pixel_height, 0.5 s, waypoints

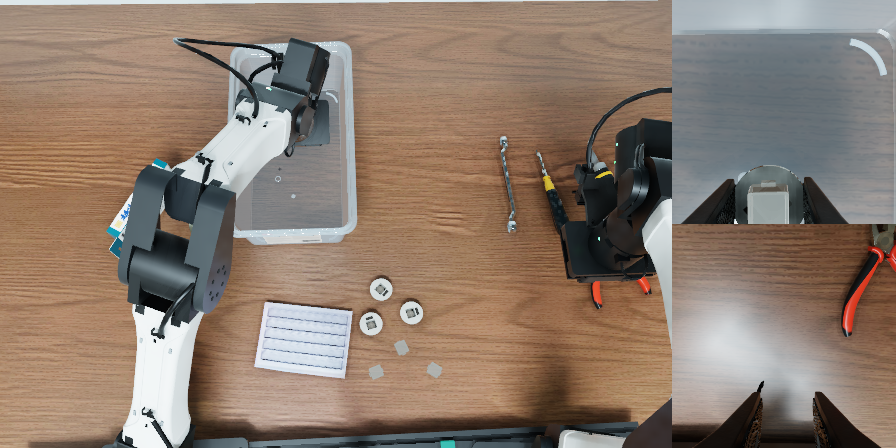R 296 784 220, -1 100 -1, 100 1 3, 26. L -88 899 492, -1 91 42, 100 0 2, 32. Camera 926, -3 94 34, 100 3 0

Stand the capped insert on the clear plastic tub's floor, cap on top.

R586268142500500500499 L300124033501500500517
